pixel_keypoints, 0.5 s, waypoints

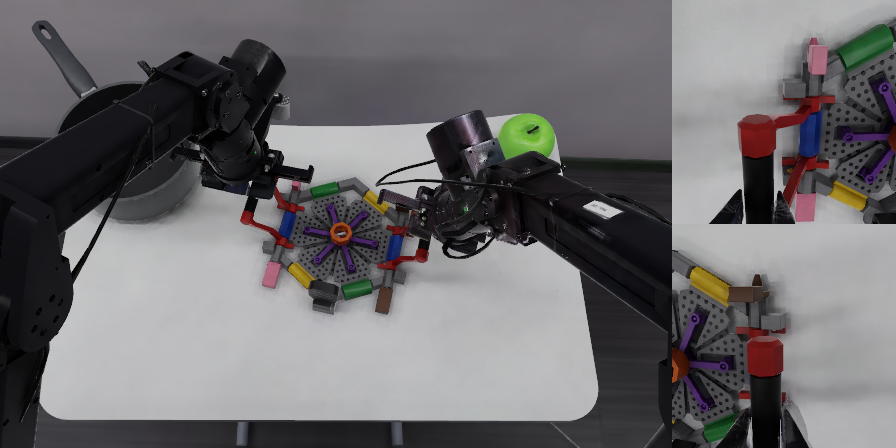R 117 7 819, -19 16 97, 94 31 14, 13. L -107 -43 837, 9 34 94, 97 18 -16, 14. Camera 841, 2 -42 -91

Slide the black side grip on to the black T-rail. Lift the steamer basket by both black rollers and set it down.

R645514546613536544628542539 L382408554400464552386458546
